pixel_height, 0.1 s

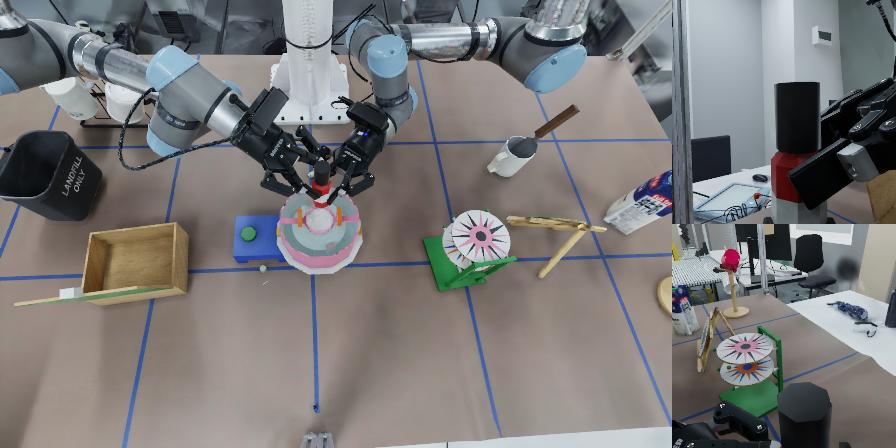R -6 526 323, 79 49 -37, -43 2 -90, 49. L 0 571 328, -58 3 -81, -81 2 58, 36. Camera 823, 4 91 42, 100 -4 0

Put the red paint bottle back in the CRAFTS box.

R320185289500500500501 L324194252500500500464
